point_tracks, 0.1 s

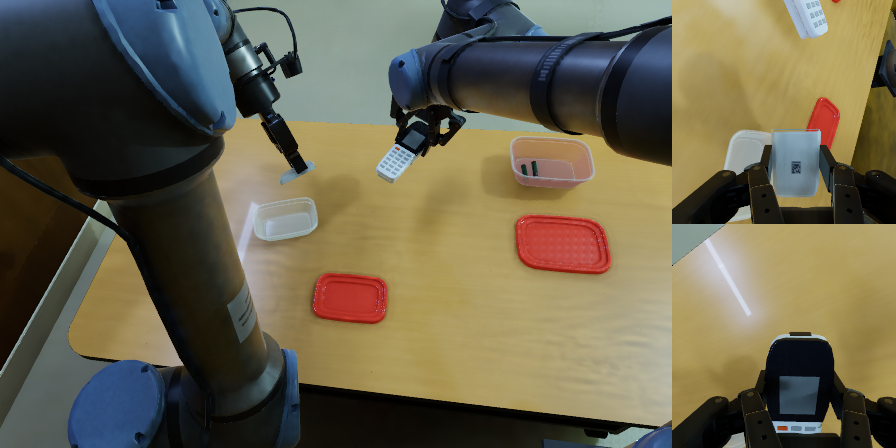R 147 -155 907, -21 63 75, 82 53 -22, 53. L -68 -106 847, 49 81 32, 24 22 -95, 44. Camera 760, -7 -59 -81
0: (435.7, 90.5, 0.817)
1: (396.6, 134.0, 0.915)
2: (429.2, 152.7, 0.899)
10: (261.4, 105.3, 0.810)
11: (300.7, 166.9, 0.817)
12: (295.0, 163.1, 0.878)

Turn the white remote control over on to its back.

0: (425.7, 98.7, 0.858)
1: (406.3, 150.9, 0.945)
2: (421.1, 156.9, 0.933)
10: (266.5, 117.8, 0.782)
11: (291.7, 180.3, 0.843)
12: (289.7, 174.4, 0.862)
